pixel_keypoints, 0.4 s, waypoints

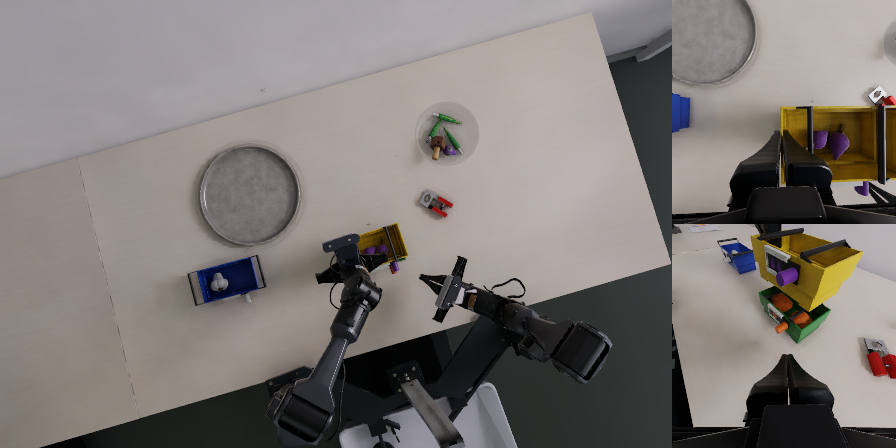R 223 136 1405, -73 -28 62, 38 -92 3, 0. L 26 79 1339, -11 -26 96, 95 -31 3, 3. Camera 1481, 0 -4 -100

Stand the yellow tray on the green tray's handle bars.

R631607500 L519579506516550505510553506
